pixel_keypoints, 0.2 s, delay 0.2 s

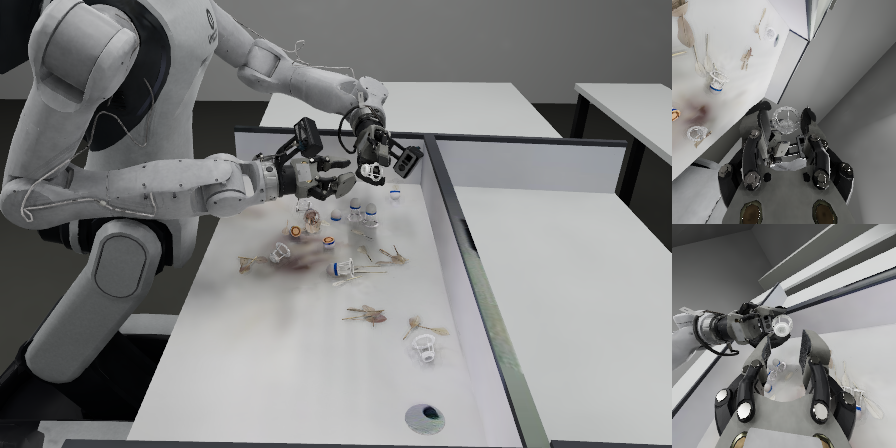R 25 -101 1119, 96 -14 26, 26 83 -49, 40. L 84 -106 1155, 8 71 -70, 44 -65 -62, 39. Camera 653, 0 -88 -48

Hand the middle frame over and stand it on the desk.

R454434501510406501518442501 L532371502542418512538428491
